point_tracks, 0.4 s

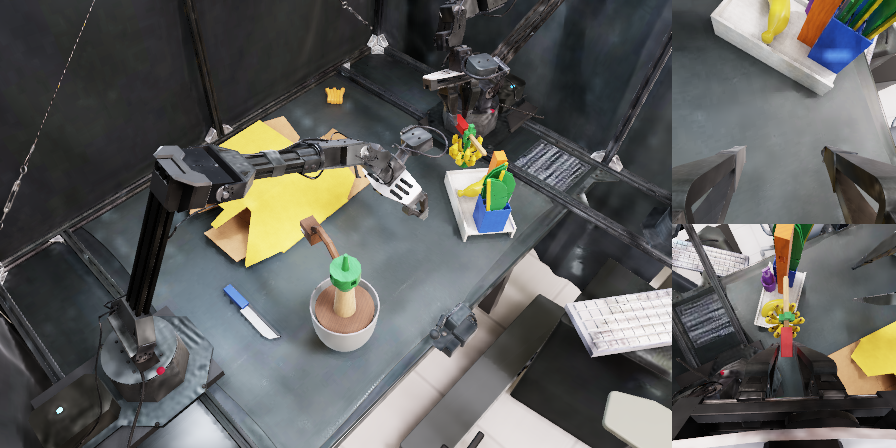R 270 -229 1150, 16 90 40, -93 27 -23, 17. L 158 -37 1089, 55 42 72, 52 50 -69, 62. Camera 918, 0 -63 -78
0: (455.6, 62.8, 1.101)
1: (467.0, 117.1, 1.154)
2: (451.9, 121.0, 1.145)
10: (384.5, 178.1, 1.002)
11: (425.3, 215.9, 1.060)
12: (400.5, 197.1, 1.117)

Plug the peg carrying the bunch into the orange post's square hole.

0: (455.6, 62.8, 1.101)
1: (463.5, 118.0, 1.152)
2: (455.4, 120.1, 1.147)
10: (410.1, 176.6, 1.000)
11: (452.2, 215.2, 1.050)
12: (433.3, 190.8, 1.108)
